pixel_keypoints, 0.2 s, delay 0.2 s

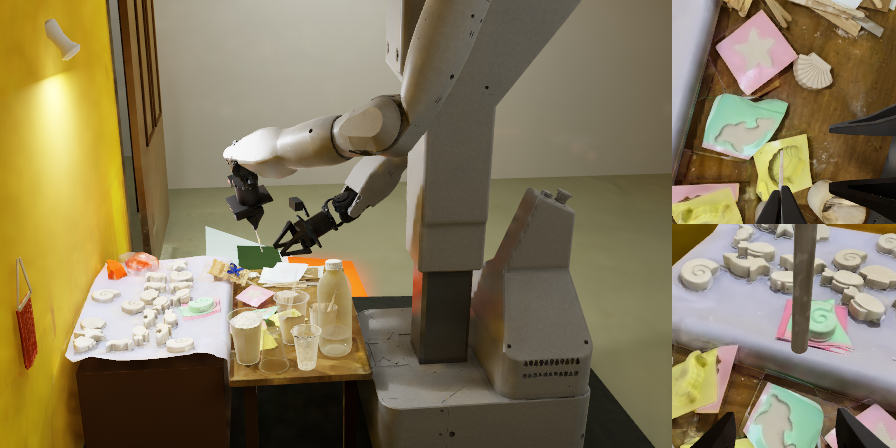R -143 64 2003, -83 52 -21, -42 -33 84, 47. L -206 3 1954, 8 72 68, 90 -35 27, 1. Base. Camera 940, 0 -94 -34

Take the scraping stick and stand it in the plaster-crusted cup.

R481467512456520512442506512 L422462459424517460419520460 B500500500
